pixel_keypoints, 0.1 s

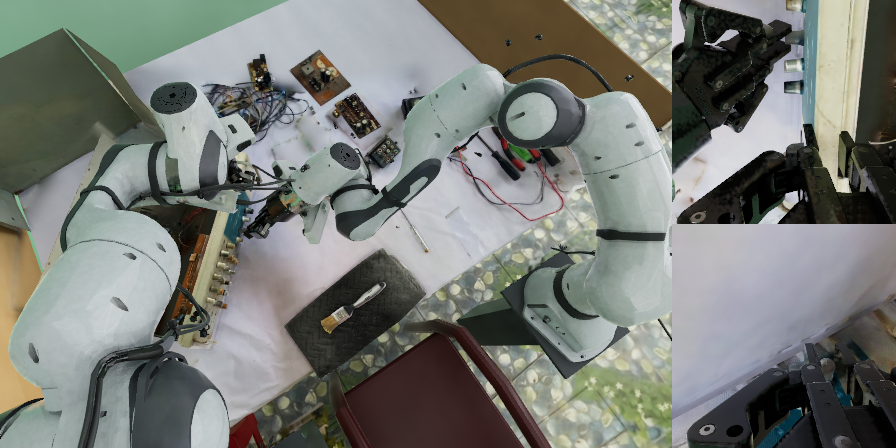R -213 18 977, -68 45 57, -17 66 -73, 18. L -236 -82 899, 0 31 95, -98 -18 6, 18. Camera 972, 0 -30 -95

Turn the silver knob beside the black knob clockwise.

R445476501419502503413520498 L383412503393446502402448503
